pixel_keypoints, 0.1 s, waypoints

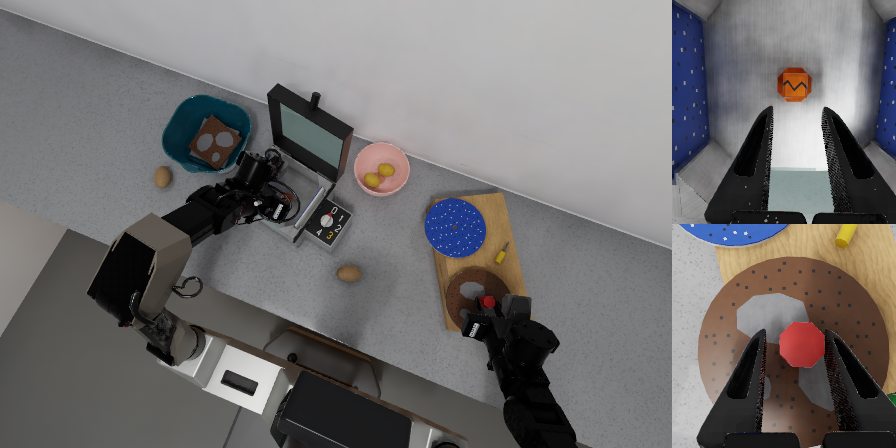R 323 170 726, 10 -51 85, 99 14 -3, 37. L -142 -66 822, 27 -17 95, 83 54 -14, 32. Camera 907, 0 -24 -97

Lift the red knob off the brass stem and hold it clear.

R667686500641616500658619500 L417468500452470499433450501
